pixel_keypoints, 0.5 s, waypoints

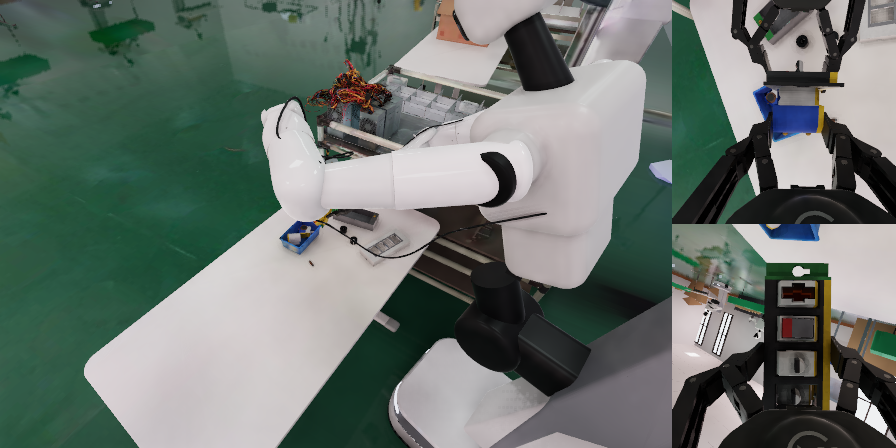R -38 -56 1153, -85 53 2, 49 80 -35, 64. L -67 -67 1092, 10 34 93, 51 79 -35, 48. Camera 997, 0 -70 -71

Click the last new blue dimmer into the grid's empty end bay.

R518448501484464498494487503 L478443506488477508479458503
